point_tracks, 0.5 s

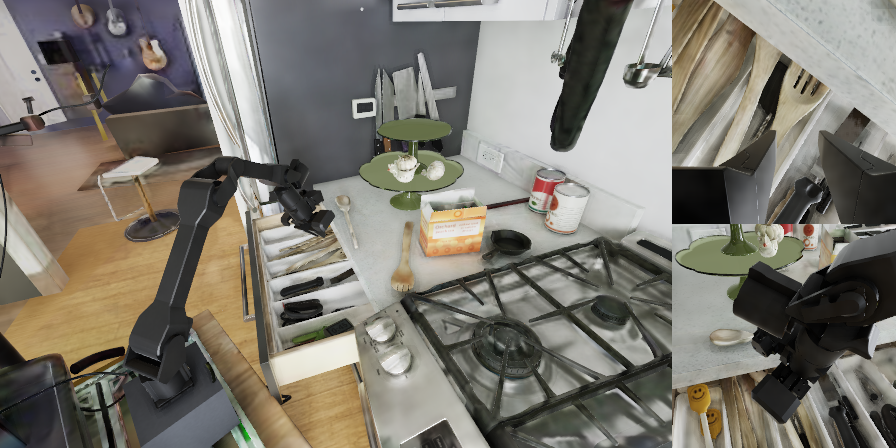R -50 30 986, 50 64 59, 71 9 -70, 26. Camera 544, -9 -83 -54
0: (296.7, 207.3, 0.916)
1: (314.2, 233.2, 1.002)
2: (324.5, 234.9, 0.970)

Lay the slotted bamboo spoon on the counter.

0: (291.6, 223.8, 0.944)
1: (311.0, 247.2, 1.029)
2: (316.5, 253.6, 0.990)
